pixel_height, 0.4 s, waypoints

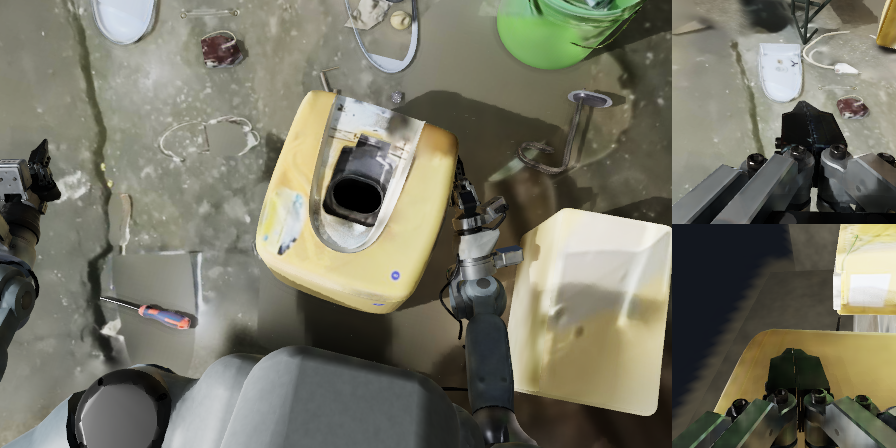R 224 1160 390, -22 -30 93, -7 95 29, 0. L -483 1009 353, -3 42 91, 100 0 3, 0. Camera 1443, 0 98 21, 100 0 0

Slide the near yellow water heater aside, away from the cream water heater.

R441148286502495500500 L045144433500500500500
